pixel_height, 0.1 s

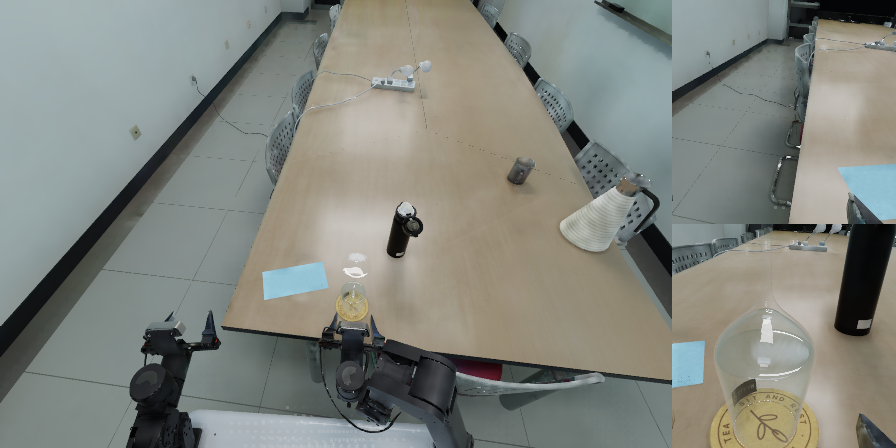R 57 773 346, 10 5 99, 99 0 -10, 87. L -347 700 317, -4 3 100, 100 -3 4, 87. Camera 860, 1 75 66, 100 -1 0

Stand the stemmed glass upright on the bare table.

R354310082500500500500
